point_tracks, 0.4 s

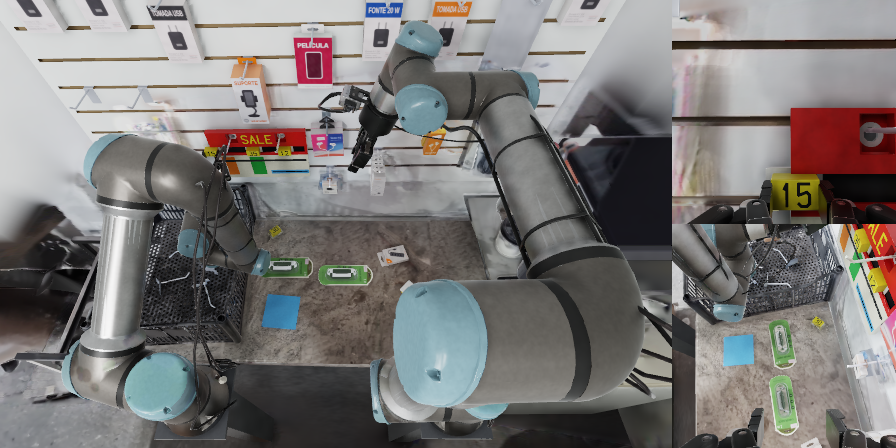R 45 -151 853, -32 52 79, 17 -79 59, 52. L -374 -207 1088, -1 -87 50, 100 -1 -1, 38. Camera 1162, 0 -55 -83
0: (375.7, 122.2, 0.758)
1: (352.9, 170.8, 0.832)
2: (357.3, 149.9, 0.874)
10: (204.6, 187.7, 1.029)
11: (221.1, 154.9, 1.088)
12: (201.9, 155.2, 1.088)

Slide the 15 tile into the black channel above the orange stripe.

0: (375.7, 122.2, 0.758)
1: (352.9, 170.8, 0.832)
2: (357.2, 149.8, 0.874)
10: (213.4, 187.7, 1.029)
11: (223.2, 155.0, 1.088)
12: (216.4, 155.1, 1.089)
